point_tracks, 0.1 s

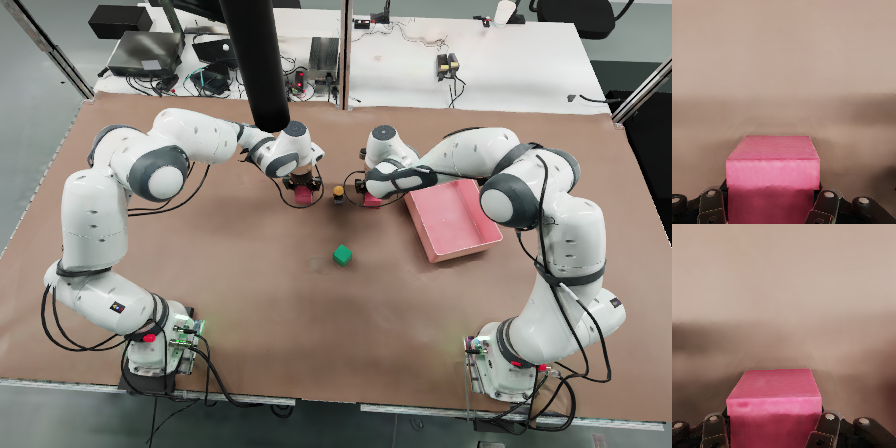R 139 -103 1290, -1 45 89, 100 5 -2, 54. L -121 -119 1293, -1 44 90, 100 5 -1, 54. Camera 1133, 1 -45 -89
0: (376.0, 178.8, 1.183)
1: (362.7, 196.4, 1.291)
2: (382.2, 197.3, 1.290)
10: (301.7, 174.7, 1.186)
11: (314.0, 193.3, 1.293)
12: (294.5, 192.4, 1.294)

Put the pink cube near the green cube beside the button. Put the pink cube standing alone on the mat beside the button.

0: (376.0, 178.8, 1.183)
1: (367.1, 196.6, 1.291)
2: (377.9, 197.1, 1.290)
10: (302.8, 175.0, 1.187)
11: (310.6, 193.5, 1.294)
12: (299.7, 193.1, 1.295)
